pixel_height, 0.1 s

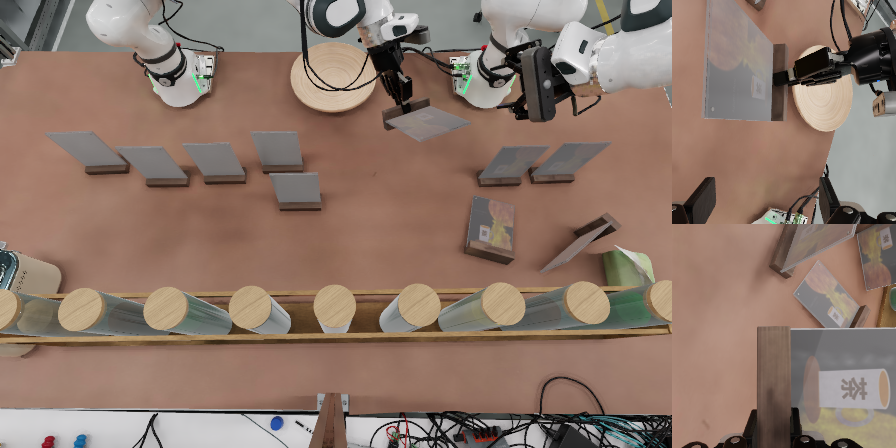R 177 785 620, 40 78 -47, 33 -60 -73, 24. L 343 623 544, -43 77 47, -31 -62 72, 76. Camera 1046, 0 94 35, 100 0 0

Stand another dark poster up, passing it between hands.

R404093286488489502477 L491084432506497502499
